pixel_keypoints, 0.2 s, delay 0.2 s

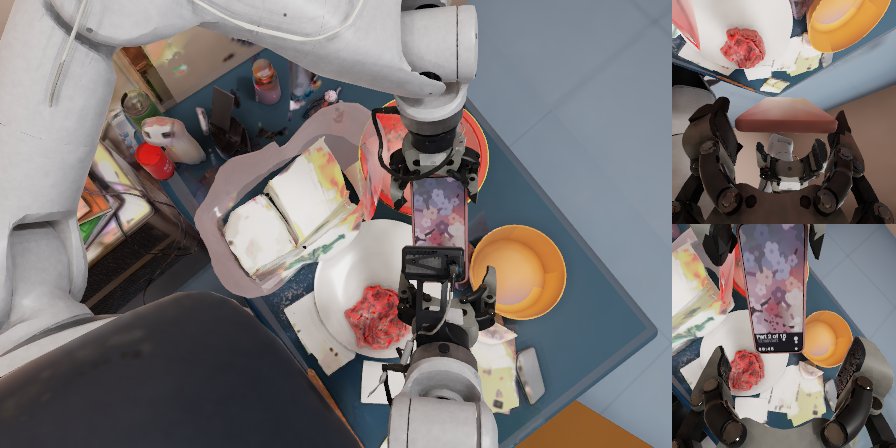R 150 66 737, 18 -62 77, 98 1 -22, 110. L 143 -37 774, 17 62 76, 98 -1 -22, 92. Camera 1032, 0 -22 -98

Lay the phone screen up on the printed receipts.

R607674499562570499657572499 L602376503631470508580470497
